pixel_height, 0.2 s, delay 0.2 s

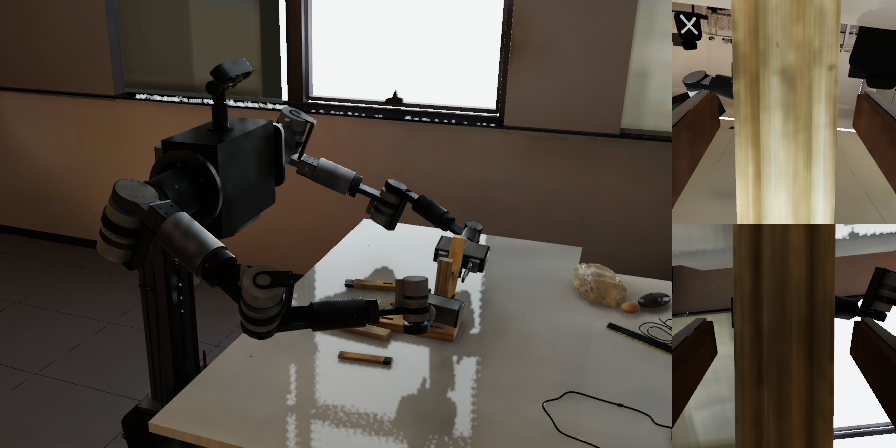R 264 782 1617, 32 19 93, -93 -10 34, 56. L 311 781 1740, -36 12 -93, 93 11 -35, 56. Camera 910, 0 34 94, 100 0 0

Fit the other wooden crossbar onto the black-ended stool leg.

R439297133500500500499 L454271132500500500499
